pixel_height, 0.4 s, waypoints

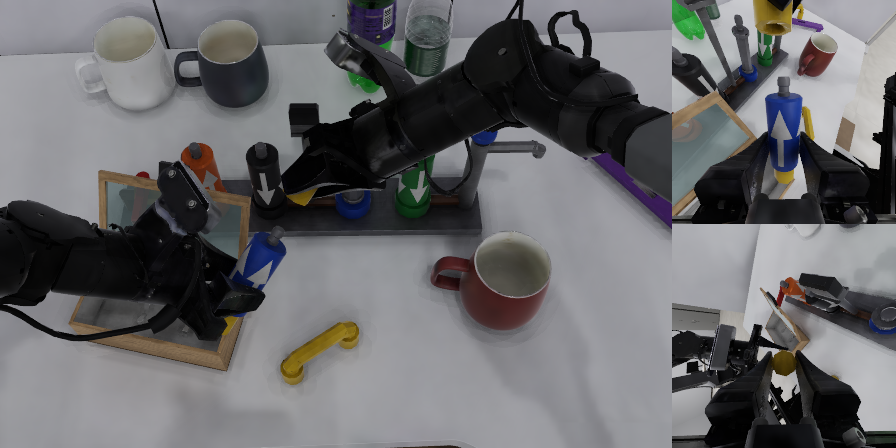R -36 526 355, -77 64 -2, 59 72 36, 27. L -104 608 287, 65 73 21, 50 -21 -84, 36. Camera 719, -1 86 51, 100 2 0

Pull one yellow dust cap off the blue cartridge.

R314172204500499499485 L236289106501500500486
